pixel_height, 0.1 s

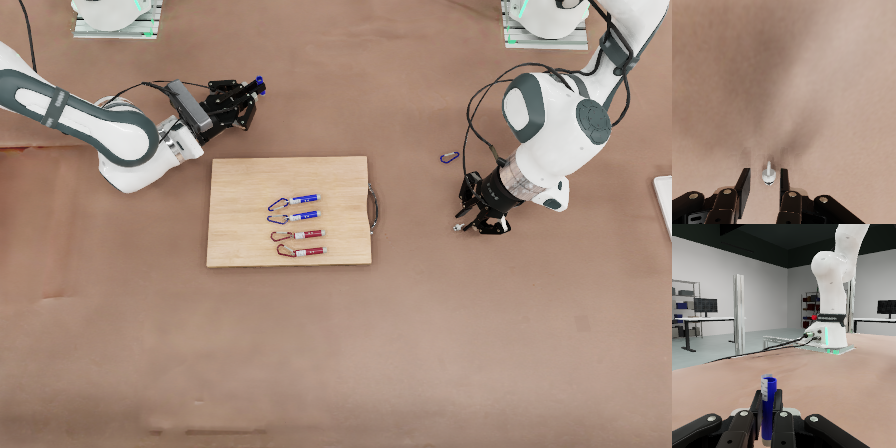R -160 942 619, 78 0 62, 62 1 -78, 13. L 269 999 340, -30 94 -13, 42 1 -91, 28. Camera 1030, 0 95 32, 100 0 0

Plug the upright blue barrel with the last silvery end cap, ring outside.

R258086088500500500487 L470221024499497500499
